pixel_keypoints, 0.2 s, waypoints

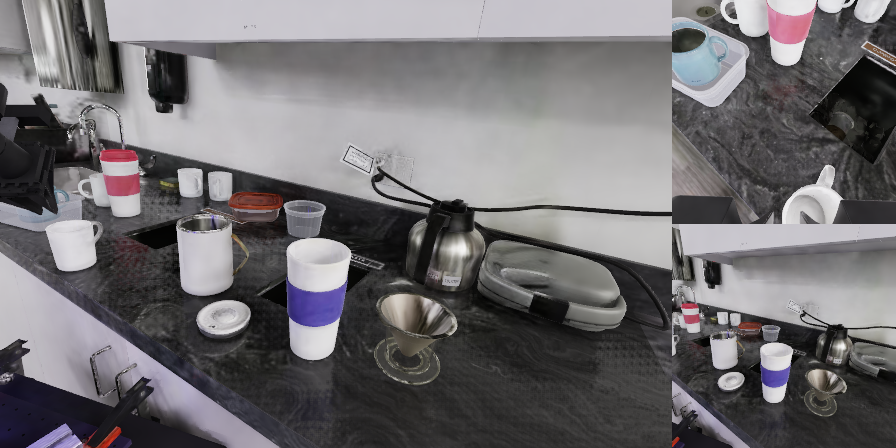R -549 -27 622, -12 35 93, 99 -6 15, 23. Camera 348, 8 -94 -34

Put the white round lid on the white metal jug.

R157425496198471498223470498
